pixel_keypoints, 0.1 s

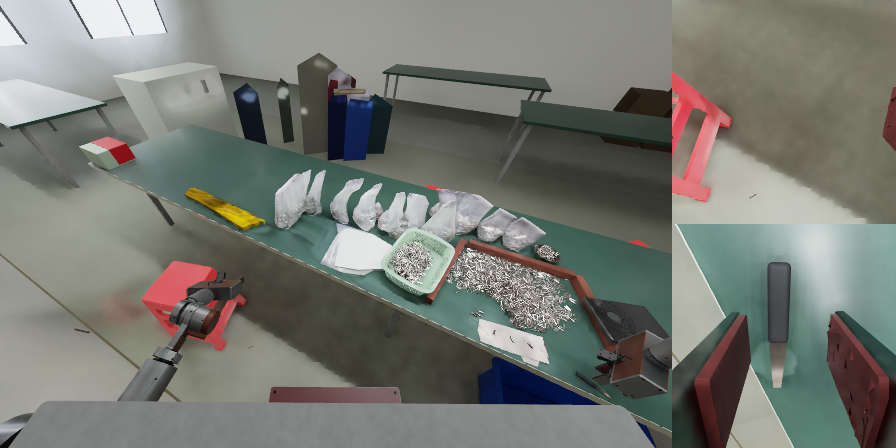R 760 432 648, 0 72 70, 74 -47 48, 32. L -426 229 916, -1 -4 100, 100 -2 1, 84. Base. Camera 816, 0 -72 -69

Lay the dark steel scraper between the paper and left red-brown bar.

R801711509761742504764716511 L380599500408584500383585500 B500500500
